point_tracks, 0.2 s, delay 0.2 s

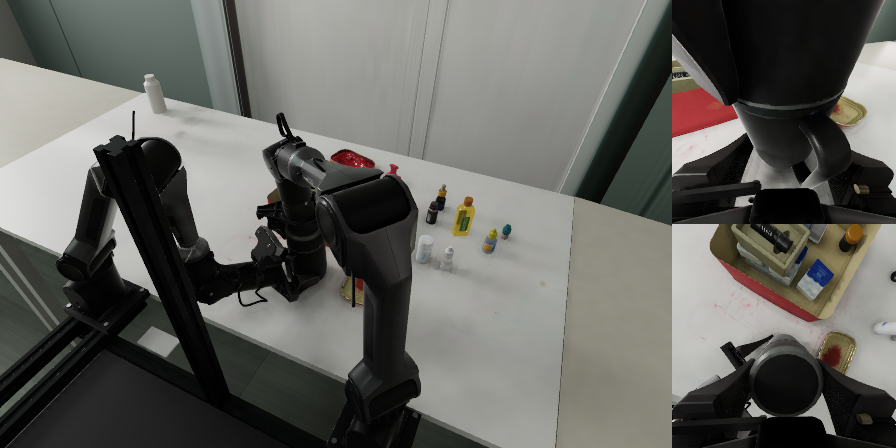R -64 15 848, 7 56 83, 100 -1 -7, 77. L -70 93 909, 79 -7 61, 53 58 -62, 79. Camera 703, 0 -74 -67
0: (296.2, 195.3, 0.749)
1: (281.5, 231.4, 0.852)
2: (328.4, 231.0, 0.845)
10: (254.4, 274.7, 0.836)
11: (315.3, 281.5, 0.879)
12: (293.4, 252.6, 0.940)

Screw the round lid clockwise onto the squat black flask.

0: (299.2, 194.9, 0.750)
1: (286.2, 229.0, 0.854)
2: (324.9, 231.3, 0.848)
10: (253.8, 274.9, 0.838)
11: (317.1, 283.6, 0.877)
12: (289.3, 250.1, 0.951)
